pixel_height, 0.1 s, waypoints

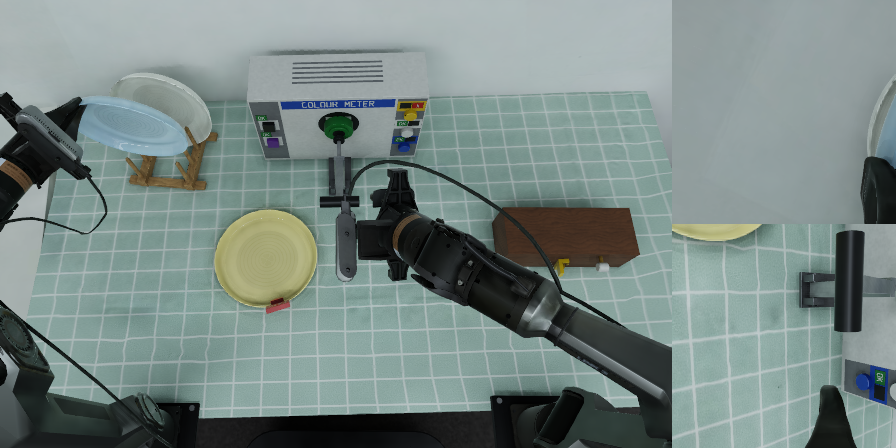R 46 640 280, -25 77 59, 0 -61 79, 39. L -394 595 435, 33 21 92, 44 83 -35, 3. Camera 858, -2 92 38, 100 2 0

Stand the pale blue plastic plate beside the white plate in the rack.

R379213218499500500501 L082110250499500500497
